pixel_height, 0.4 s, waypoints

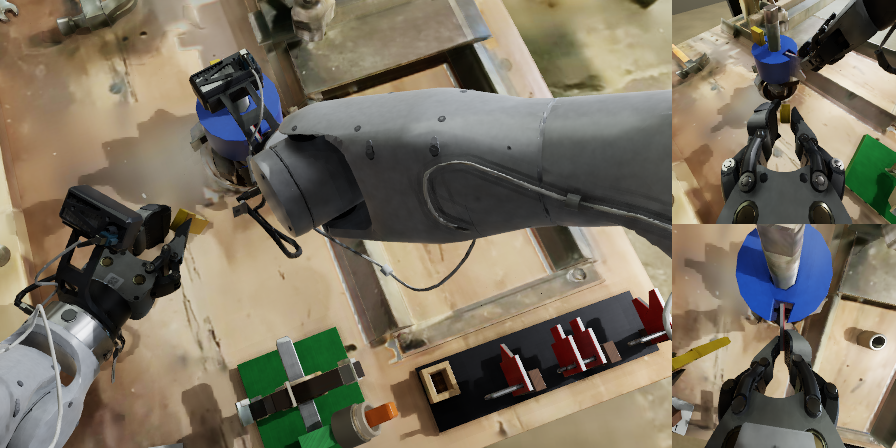R -79 690 317, -29 85 45, 84 0 54, 5. L -178 665 222, 43 38 82, 88 0 -47, 13. Camera 798, 0 95 32, 100 0 0

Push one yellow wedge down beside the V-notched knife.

R265160108500522500495 L176225133500500500487
